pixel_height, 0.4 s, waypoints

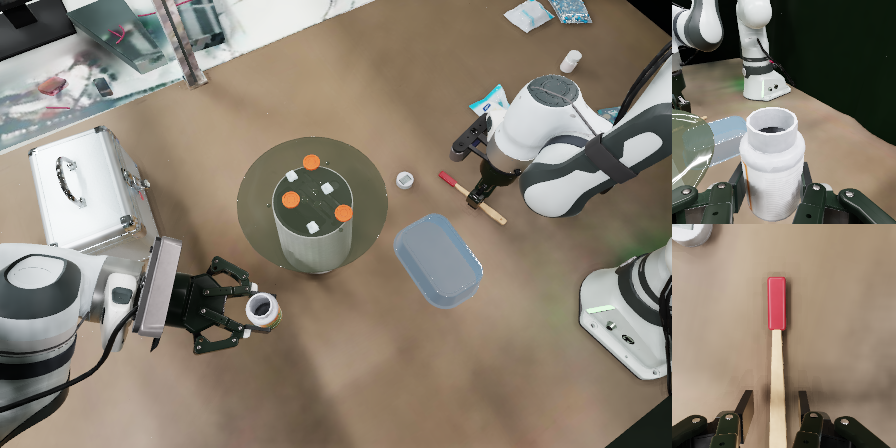R 328 854 440, 0 100 0, 70 0 71, 41. L -100 640 135, 93 36 -7, -8 0 -100, 45. Camera 880, 1 92 40, 100 -1 0

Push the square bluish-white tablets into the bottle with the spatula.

R478201008500500500495 L265313241500500500461
